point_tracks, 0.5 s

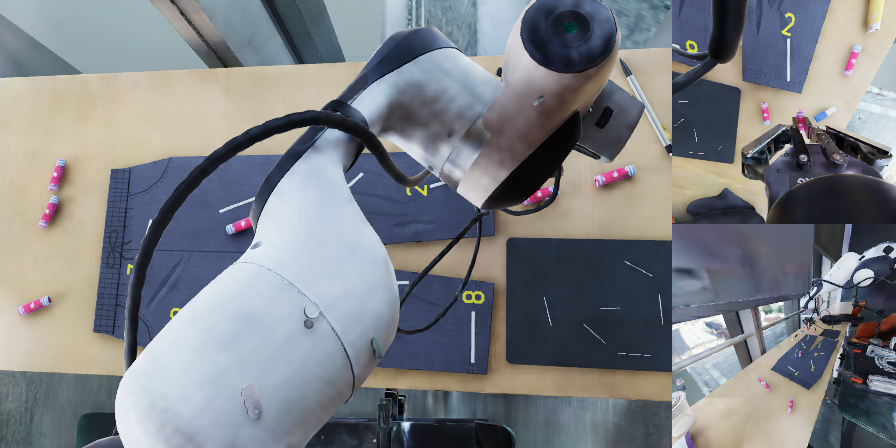R 245 -109 794, 22 10 97, -22 -96 15, 13. Camera 850, -17 -17 -97
0: (539.2, 111.6, 0.677)
1: (533.4, 149.8, 0.791)
2: (526.4, 125.2, 0.796)

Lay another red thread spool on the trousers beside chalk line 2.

0: (462.7, 172.5, 0.701)
1: (463.4, 203.1, 0.815)
2: (459.2, 188.4, 0.819)
